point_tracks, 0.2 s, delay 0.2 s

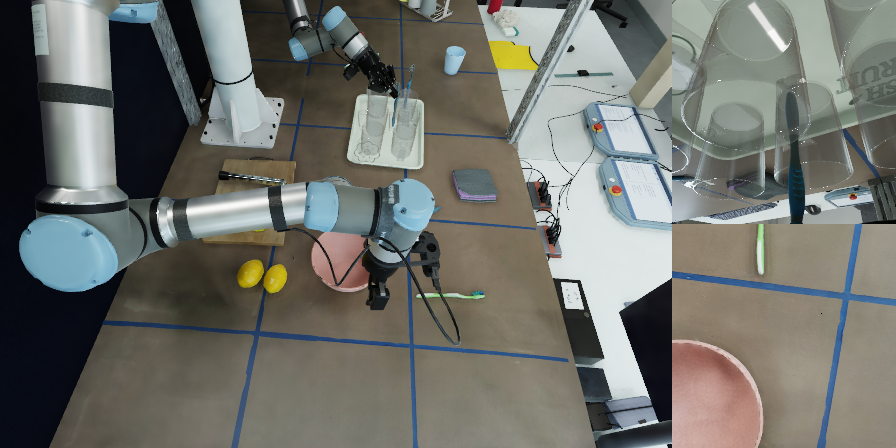R 70 132 842, -13 53 84, 5 85 -53, 88. L 197 -435 1299, 67 71 22, 59 -68 43, 6. Camera 985, 1 -57 -82
0: (381.1, 259.5, 0.742)
1: (366.1, 262.3, 0.871)
2: (370.7, 308.3, 0.814)
10: (371.5, 65.7, 1.274)
11: (396.8, 92.2, 1.305)
12: (392.7, 96.4, 1.294)

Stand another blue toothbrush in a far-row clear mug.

0: (381.1, 259.4, 0.742)
1: (366.1, 262.3, 0.871)
2: (370.7, 308.3, 0.814)
10: (371.2, 69.1, 1.284)
11: (395.8, 95.8, 1.314)
12: (392.7, 99.0, 1.305)
